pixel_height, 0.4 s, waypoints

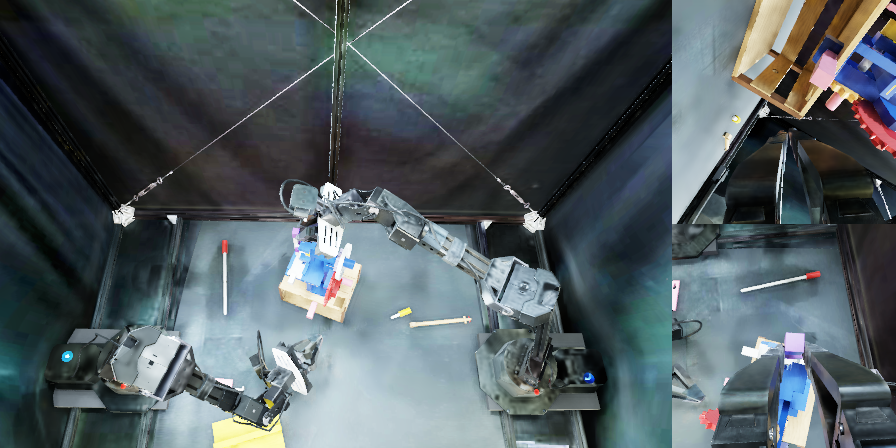R -48 915 444, -68 73 7, 8 -2 100, 13. L -6 1143 272, 52 25 82, -32 -83 45, 0. Camera 1231, 3 89 45, 100 -3 0

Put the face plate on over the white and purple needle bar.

R303233321500504501487 L318339087
